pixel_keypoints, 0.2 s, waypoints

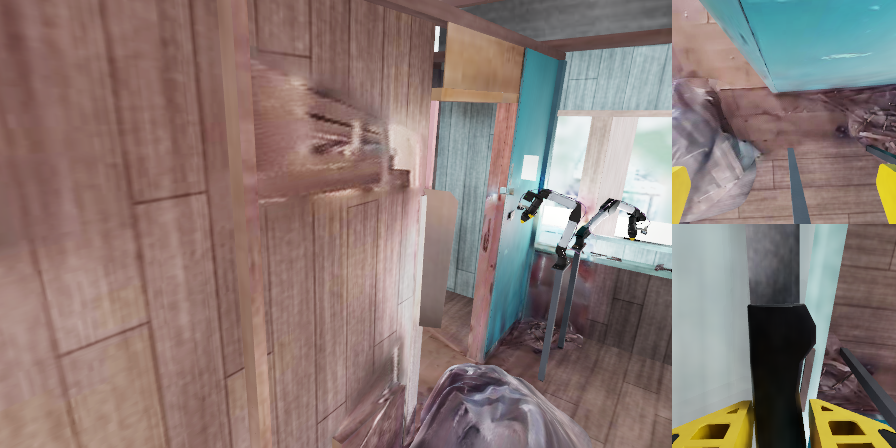R 2471 124 3280, 15 97 20, -57 25 -78, 23. L 1386 -26 2888, -30 78 54, 69 -22 69, 93. Camera 2060, 0 -96 -28

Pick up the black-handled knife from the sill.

R792494489793515487793516493
